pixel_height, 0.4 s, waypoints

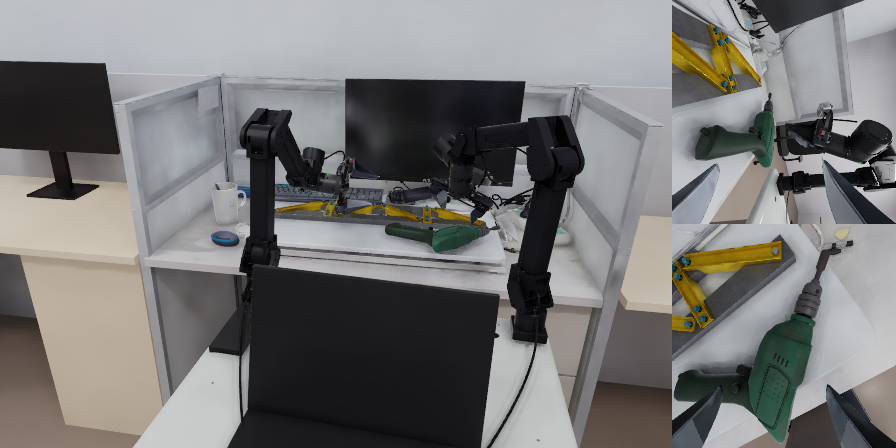R 327 488 1230, 13 90 41, 72 20 -67, 88. L 100 459 1332, 99 15 1, 15 -97 -21, 87. Camera 593, 0 39 92, 100 -1 0

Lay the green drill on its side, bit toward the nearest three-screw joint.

R451218090460531513500 L363191135459498481501
